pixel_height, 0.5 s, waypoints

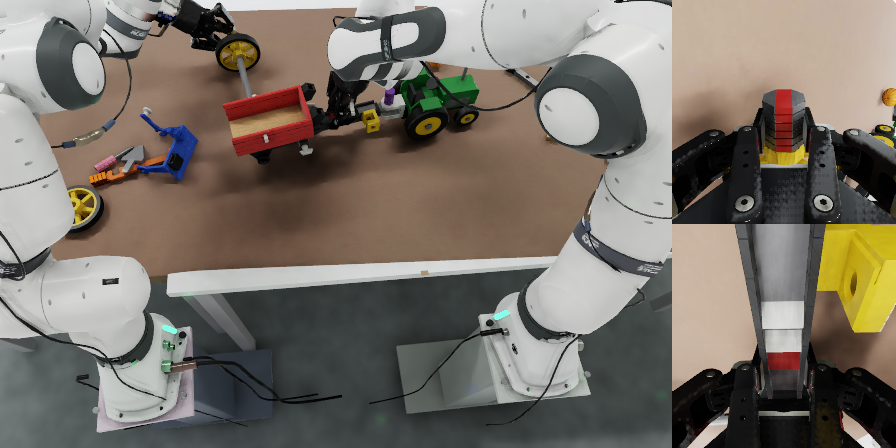R -7 848 691, -32 94 -10, 27 -1 -96, 33. L -260 850 944, 70 70 13, 69 -71 15, 33. Camera 914, 0 90 44, 100 0 0

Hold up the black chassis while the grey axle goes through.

R332117069501503500467 L236042064499500500467
